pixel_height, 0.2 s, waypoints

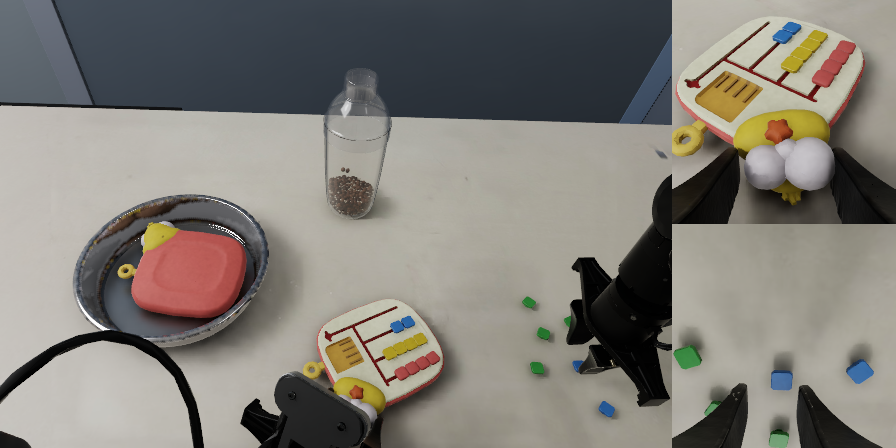R 314 479 251, -1 100 3, 5 3 -100, 28. L 36 486 178, 44 52 73, 86 -1 -51, 54. Camera 509, 3 73 68, 100 -4 0

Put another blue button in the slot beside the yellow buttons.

R586359027498501500501 L350415024500500500460
